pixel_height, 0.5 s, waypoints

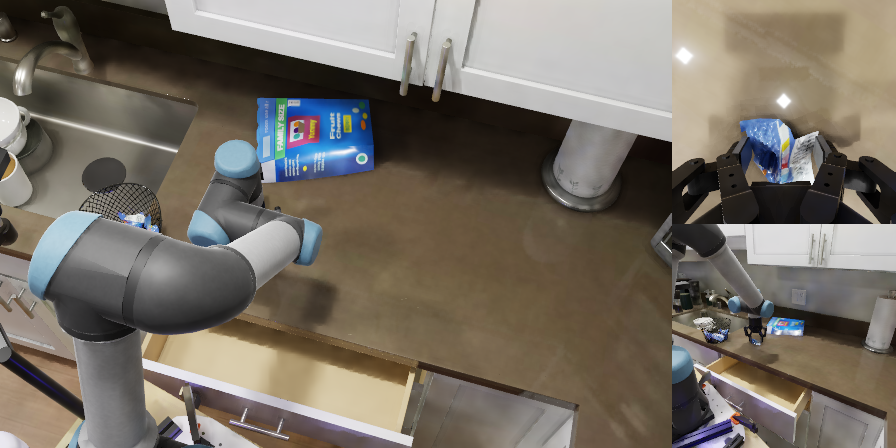R -176 1350 757, -1 100 0, 98 1 21, 55. Camera 1371, 0 86 51, 100 0 0

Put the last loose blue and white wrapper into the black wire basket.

R238225084500500500482
